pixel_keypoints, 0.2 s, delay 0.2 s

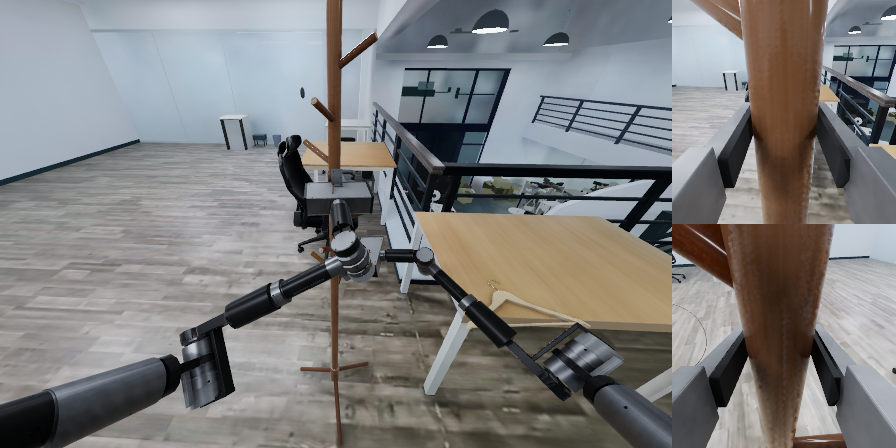R -6 106 789, -92 4 39, 31 -52 79, 33. L -4 -129 639, -7 -56 83, 100 -3 6, 33. Base. Head 0 32. Camera 1519, 0 -84 -54

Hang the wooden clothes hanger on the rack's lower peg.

R532546499493560473503532522 L502461498517430501480430495 B500500500
